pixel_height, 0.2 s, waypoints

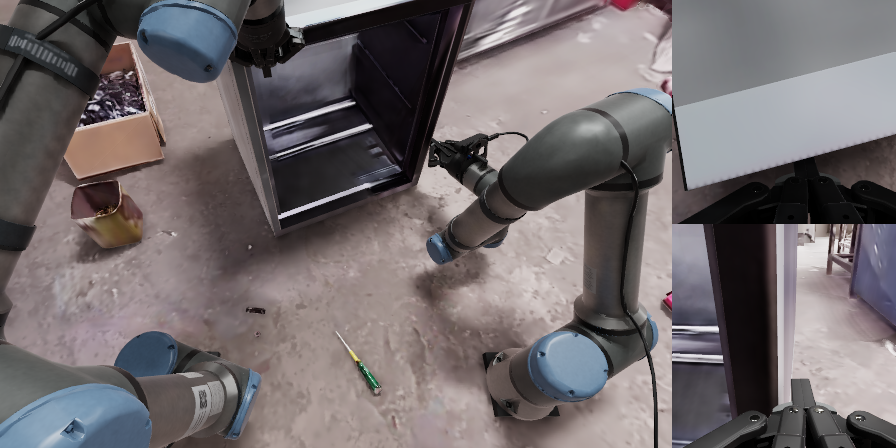R 272 765 745, -46 23 86, 88 -1 47, 0. L -111 394 548, -7 90 42, 98 0 18, 1. Camera 938, 1 85 53, 100 -1 0

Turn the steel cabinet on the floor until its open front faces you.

R427142175500500500500 L259065546501501500499
